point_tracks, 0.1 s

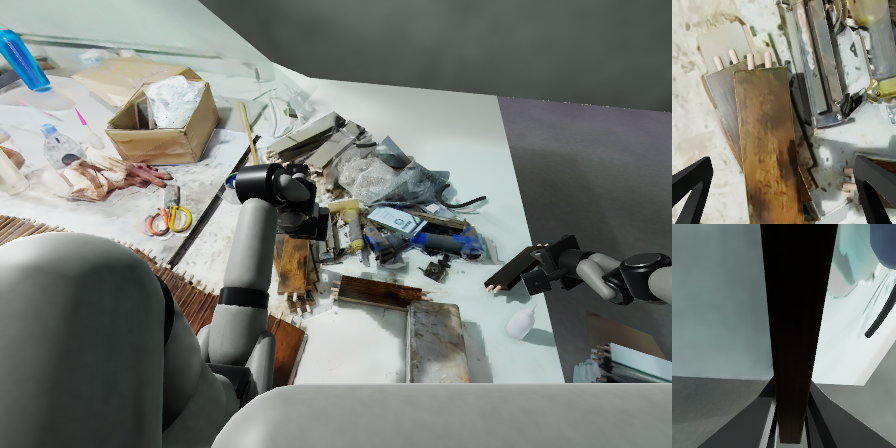R 469 77 773, -15 -3 99, -43 -90 -10, 15. L -80 13 702, 5 29 96, 99 7 -8, 89. Base. Camera 643, -1 -70 -71
0: (583.3, 264.9, 0.654)
1: (540.3, 263.7, 0.774)
2: (534.6, 250.3, 0.771)
10: (287.2, 211.7, 0.587)
11: (323.7, 232.1, 0.698)
12: (272.8, 228.3, 0.706)
base: (0.000, 0.000, 0.000)

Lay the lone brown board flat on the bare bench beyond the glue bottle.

0: (585.2, 266.7, 0.654)
1: (543.5, 269.6, 0.775)
2: (534.4, 248.6, 0.770)
10: (287.3, 211.9, 0.587)
11: (323.8, 232.3, 0.698)
12: (273.0, 228.4, 0.706)
